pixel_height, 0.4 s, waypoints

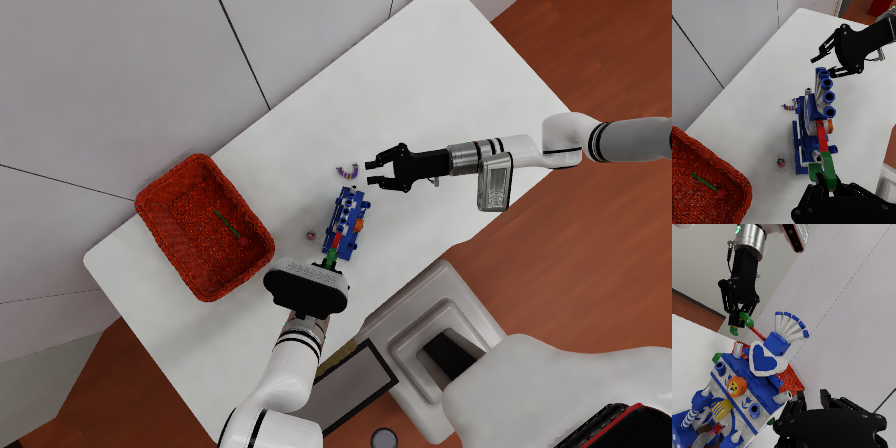R 67 603 152, -98 15 -11, -18 -61 77, 23. L -16 603 -20, 16 86 48, 95 0 -32, 10. Camera 825, 0 100 9, 100 0 0

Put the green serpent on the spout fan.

R373173222500500500501 L328263223500500500490
